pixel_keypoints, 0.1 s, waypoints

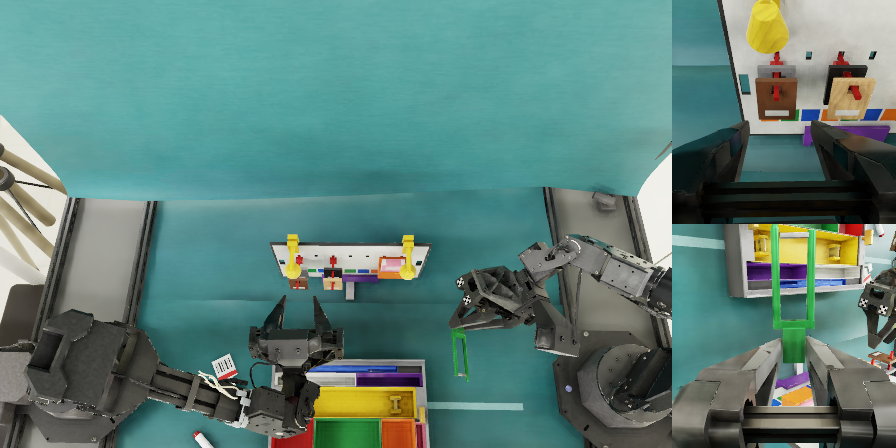R 196 154 846, -59 59 55, -79 -28 -55, 15. L -63 134 937, 3 -77 63, 100 0 -4, 46. Camera 1031, -2 -42 -91

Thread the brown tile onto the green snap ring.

R683580493626644487618641496 L458713499480616499446615499
